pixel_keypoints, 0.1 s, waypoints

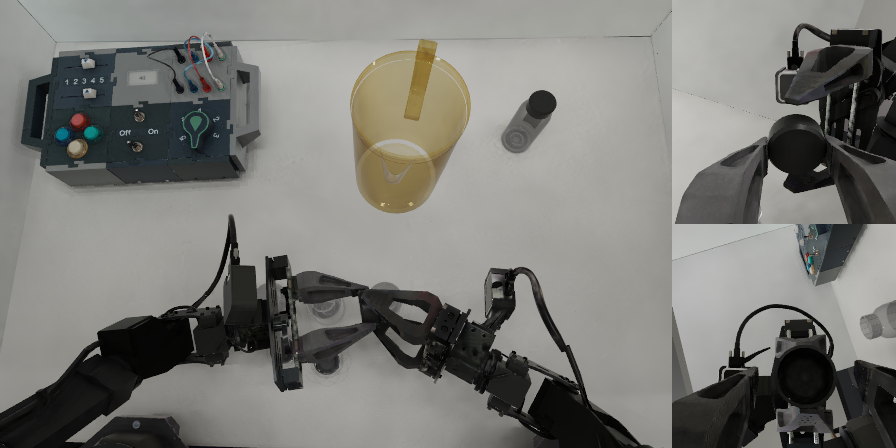R 43 99 579, -85 -42 31, 7 50 86, 66. L 30 97 581, 99 -16 0, 13 86 -50, 39. Camera 835, -4 -26 -96

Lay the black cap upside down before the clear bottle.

R633709500535608495536648503 L424650500530655505523597495
